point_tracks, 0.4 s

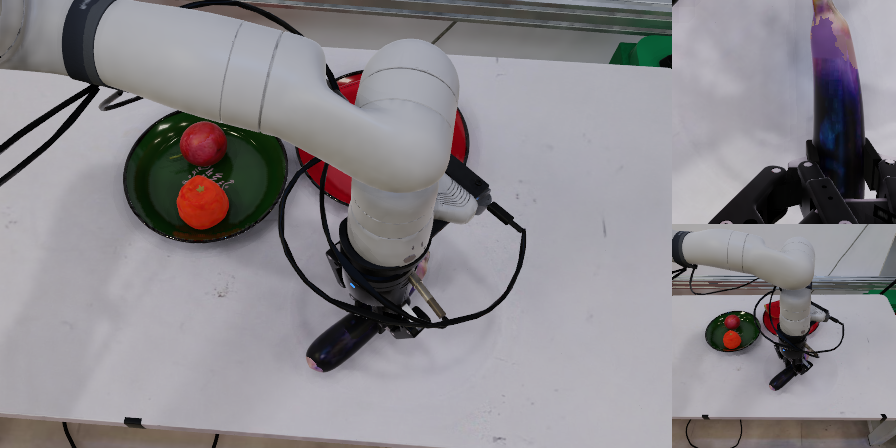R 44 107 803, 0 48 88, 68 64 -35, 34. Camera 813, 0 -47 -88
0: (378.5, 272.0, 0.698)
1: (357.6, 298.4, 0.813)
2: (389.6, 329.8, 0.794)

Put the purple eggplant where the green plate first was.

0: (462.3, 288.2, 0.705)
1: (439.6, 321.9, 0.814)
2: (451.9, 333.6, 0.807)
